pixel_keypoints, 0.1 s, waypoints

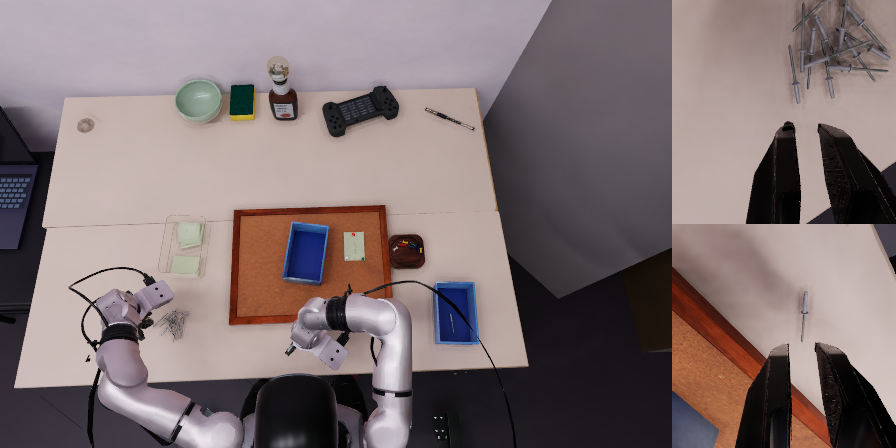R -61 265 1043, 0 35 94, -57 77 -29, 15. L -434 223 1054, -1 37 93, 64 72 -28, 13. Camera 1130, 1 -35 -94

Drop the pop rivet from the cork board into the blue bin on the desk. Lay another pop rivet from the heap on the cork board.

R472677541480674537470696536 L299638543324661538314642539
